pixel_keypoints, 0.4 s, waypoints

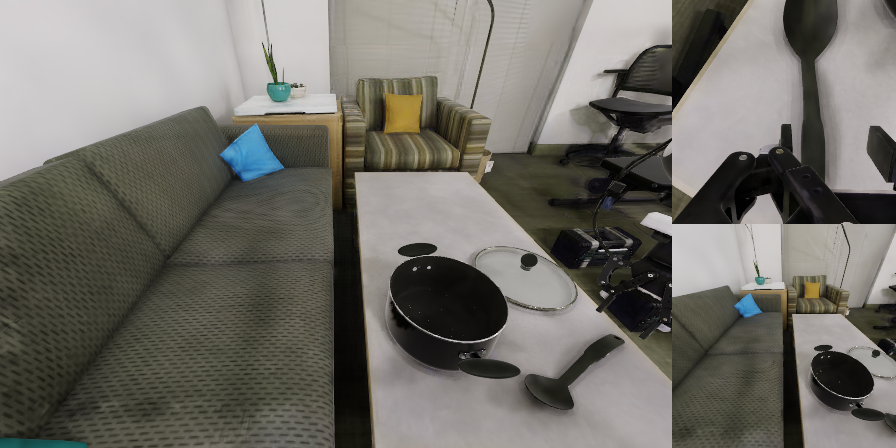R 511 173 480, -47 84 25, -45 -48 75, 58. Camera 526, -1 -84 -55

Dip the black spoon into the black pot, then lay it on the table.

R846558471823668469764614481
